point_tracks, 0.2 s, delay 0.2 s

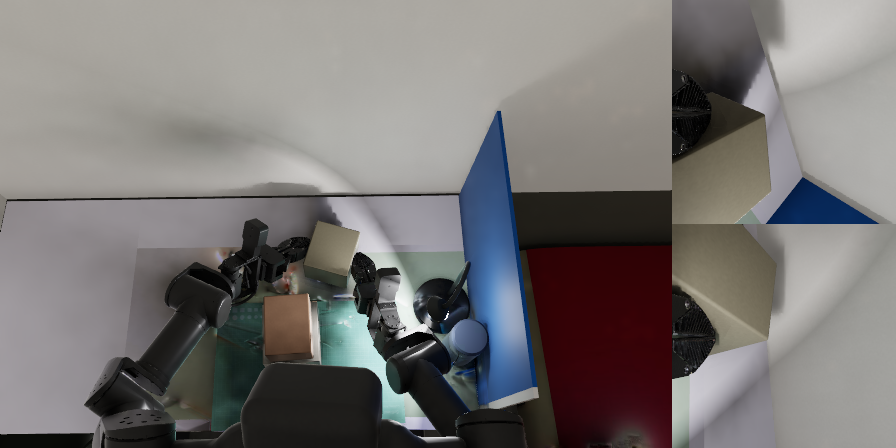R 56 85 1441, -23 -63 74, 97 -5 25, 0. L -77 50 1451, 65 -30 70, 75 45 -49, 0. Camera 1456, -1 -37 -93
0: (372.4, 294.1, 1.352)
1: (355.1, 259.2, 1.438)
2: (362.9, 258.6, 1.443)
10: (269.6, 261.1, 1.367)
11: (307.9, 246.1, 1.446)
12: (302.0, 242.3, 1.456)

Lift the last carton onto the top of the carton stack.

0: (353.8, 287.1, 1.255)
1: (335.5, 250.0, 1.340)
2: (344.0, 249.3, 1.346)
10: (248.6, 253.7, 1.272)
11: (291.4, 238.3, 1.350)
12: (285.4, 234.2, 1.360)
